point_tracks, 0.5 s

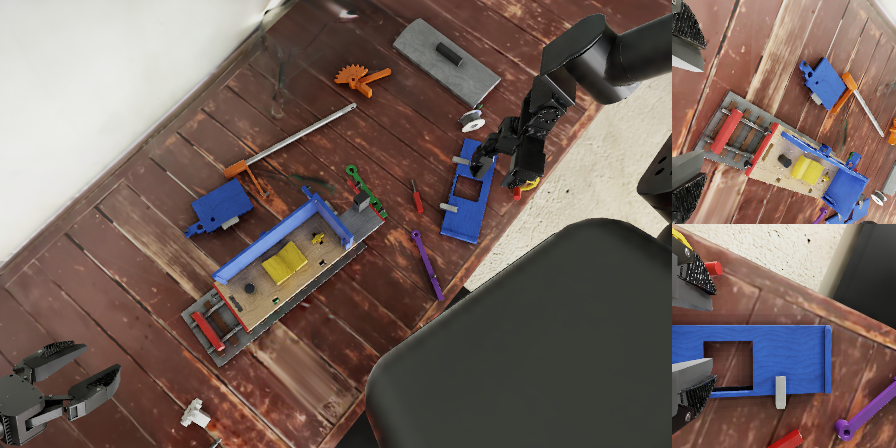R 341 -97 954, -8 49 87, -95 -29 7, 45. L -382 216 714, 44 -28 85, 88 30 -36, 70. Camera 953, 0 -27 -96
0: (516.1, 143.7, 0.850)
1: (506.5, 183.6, 0.952)
2: (477.5, 175.2, 0.957)
10: (25.8, 402.2, 0.612)
11: (122.0, 367.4, 0.698)
12: (84.2, 344.8, 0.730)

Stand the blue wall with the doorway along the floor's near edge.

0: (510.8, 153.3, 0.874)
1: (501.8, 191.3, 0.975)
2: (473.9, 183.2, 0.980)
10: (25.8, 402.2, 0.612)
11: (122.2, 367.6, 0.698)
12: (84.1, 344.7, 0.730)
